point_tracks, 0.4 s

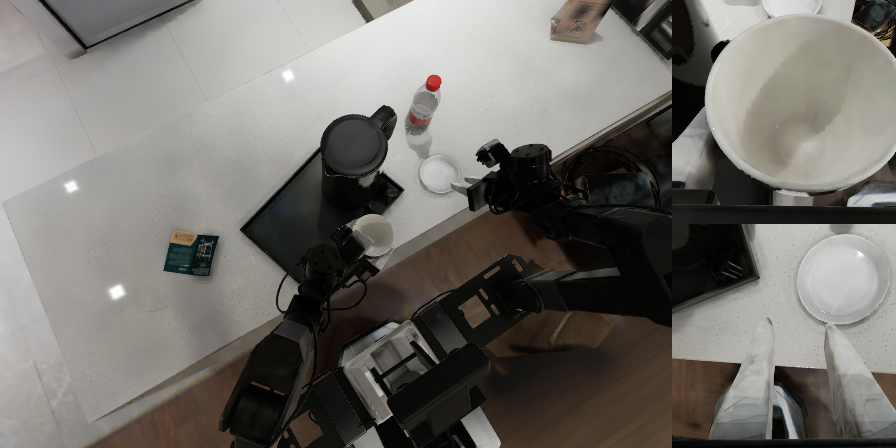R 281 -90 855, -49 -27 83, 83 -44 35, 31. L 75 31 824, 64 -52 56, 71 69 -16, 89. Camera 955, 0 -23 -97
0: (509.7, 194.2, 0.755)
1: (454.5, 187.9, 0.846)
2: (471.0, 178.5, 0.864)
10: (335.2, 271.8, 0.756)
11: (390.1, 256.5, 0.815)
12: (353.1, 220.8, 0.833)

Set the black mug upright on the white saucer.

0: (505.4, 201.9, 0.707)
1: (448.3, 195.8, 0.800)
2: (466.0, 182.9, 0.815)
10: (356.7, 258.3, 0.763)
11: (403.0, 238.7, 0.825)
12: (380.4, 216.2, 0.836)
